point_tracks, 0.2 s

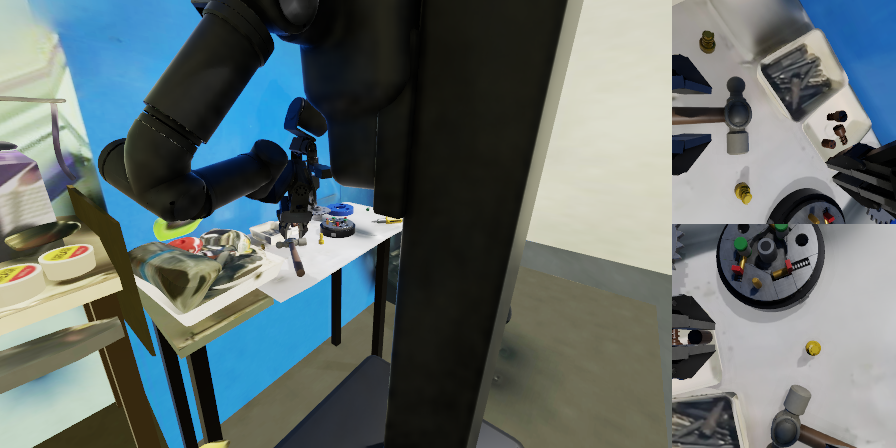R -101 -44 1019, 0 94 34, -79 21 -58, 13. L -123 25 865, -17 64 74, 97 -3 25, 35. Camera 393, 0 -94 -35
0: (304.8, 175.4, 0.978)
1: (310.2, 209.9, 1.029)
2: (301.8, 211.8, 1.010)
10: (296.0, 203.4, 0.776)
11: (302.5, 232.3, 0.872)
12: (283.2, 233.0, 0.859)

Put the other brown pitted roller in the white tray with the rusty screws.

0: (300.7, 176.0, 0.980)
1: (304.3, 210.6, 1.029)
2: (299.6, 211.8, 1.016)
10: (296.0, 203.4, 0.776)
11: (302.6, 232.2, 0.872)
12: (283.1, 233.0, 0.859)
